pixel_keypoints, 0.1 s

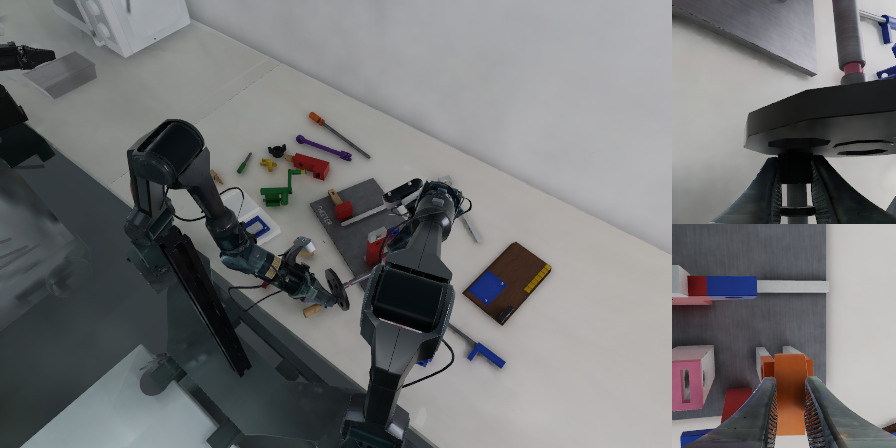R 177 31 935, 4 31 95, 87 -48 12, 16. L -19 161 955, 80 49 34, 35 8 -93, 18. Camera 907, 0 -58 -81

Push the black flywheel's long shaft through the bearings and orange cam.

R595493503580526503587520501 L445573500493613509490609491
